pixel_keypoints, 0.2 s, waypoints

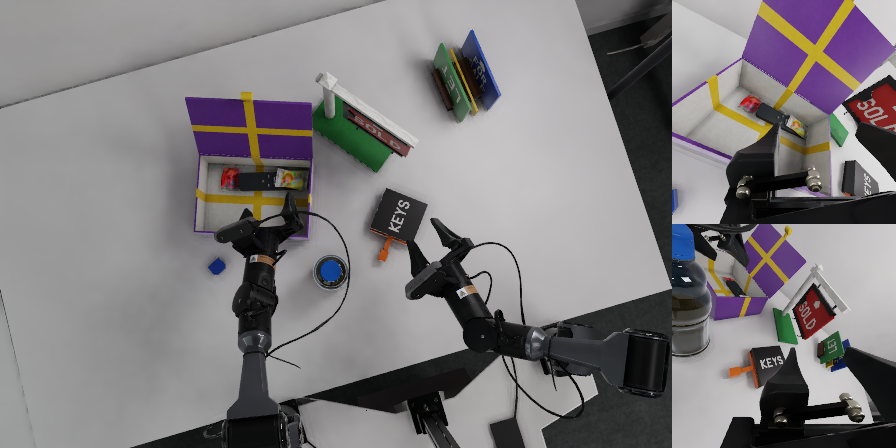R 166 21 1277, -42 -78 47, 61 -62 -49, 61. L -133 -33 1342, 5 -78 62, 86 -29 -43, 96. Camera 1470, -1 -10 -99

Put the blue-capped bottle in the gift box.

R618594500572537501603495499 L410597504455520503398517493
